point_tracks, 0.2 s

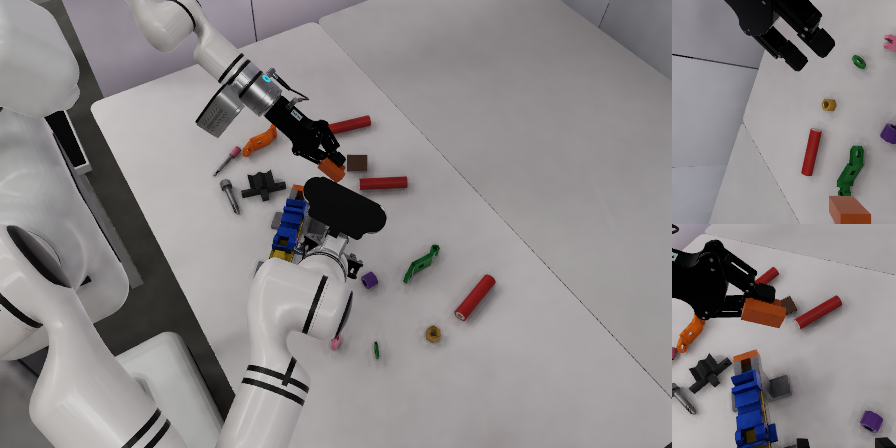R -4 41 865, 7 -9 99, 89 45 -2, 50. L 0 -102 954, 74 63 23, -51 31 80, 11. Camera 935, 0 -57 -82
0: (326.6, 264.8, 0.746)
1: (312.2, 240.9, 0.865)
2: (354.6, 262.3, 0.864)
10: (279.9, 111.9, 0.927)
11: (331.3, 165.3, 0.967)
12: (341.1, 157.7, 0.941)

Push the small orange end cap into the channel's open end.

0: (324.4, 253.5, 0.750)
1: (310.1, 223.8, 0.867)
2: (351.4, 247.3, 0.869)
10: (282.5, 107.0, 0.926)
11: (337.2, 157.8, 0.960)
12: (343.2, 152.8, 0.943)
